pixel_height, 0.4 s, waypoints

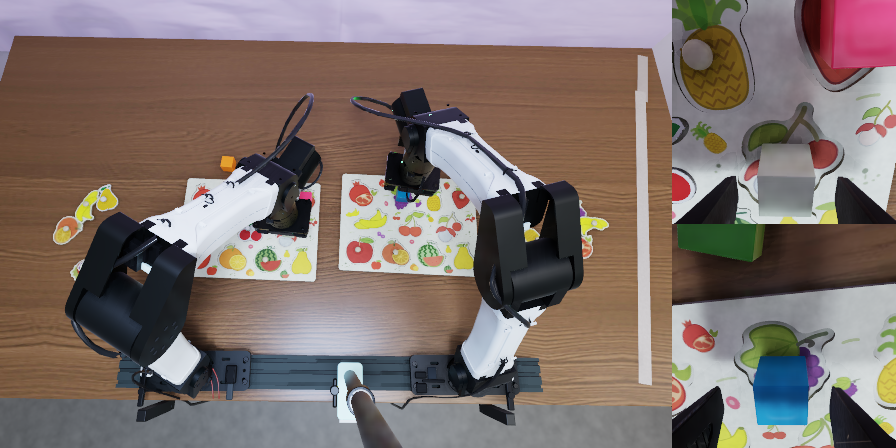R 153 753 306, -1 100 3, 99 2 -14, 50. L -89 758 221, 1 100 1, 99 -1 -11, 49. Camera 795, 1 96 29, 100 -1 0

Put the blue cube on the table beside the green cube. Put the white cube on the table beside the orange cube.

R403193024496502499499 L288229025497499502501
